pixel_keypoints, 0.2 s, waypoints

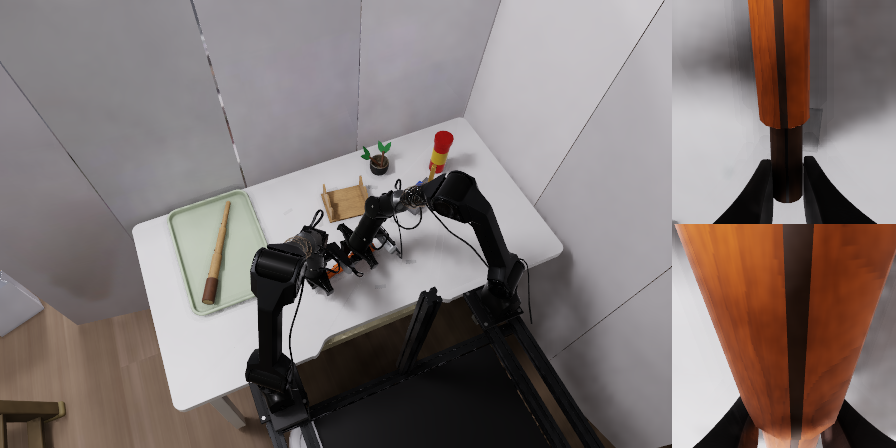R 35 111 1435, -37 69 62, 59 69 -43, 27. L -65 167 1380, -4 58 81, 60 67 -44, 13. Camera 1292, -1 -53 -85

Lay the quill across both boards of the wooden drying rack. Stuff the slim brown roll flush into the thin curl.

R528515500508550499516563502 L472560498480590505476583501
